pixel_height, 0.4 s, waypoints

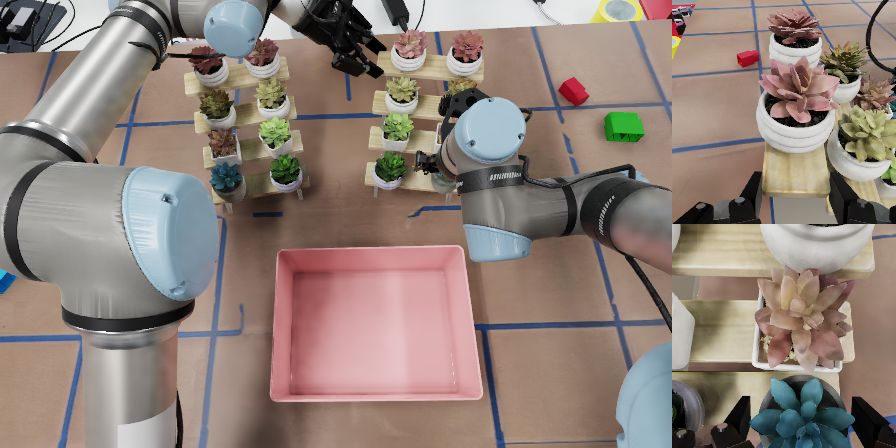R 181 719 428, 5 93 37, 99 0 -13, 76. L 54 624 614, 76 64 -11, -14 0 -99, 51. Camera 802, -4 91 41, 100 4 0

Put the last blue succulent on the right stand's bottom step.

R447172082500500500502 L379062178500500500466
